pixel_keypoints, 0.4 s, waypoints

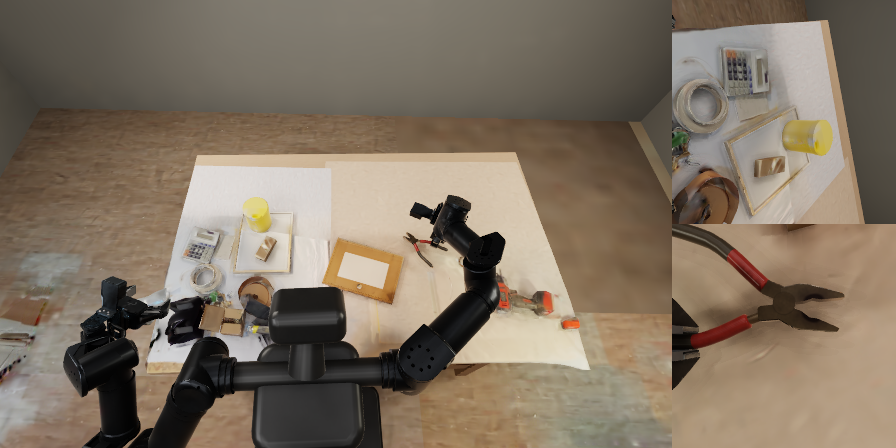R 374 73 1430, -2 51 86, 49 -74 45, 11. L -511 197 1071, 27 -34 90, 94 30 -16, 107. Camera 1308, 2 -51 -86

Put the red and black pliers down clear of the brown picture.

R605507506597533507599527504
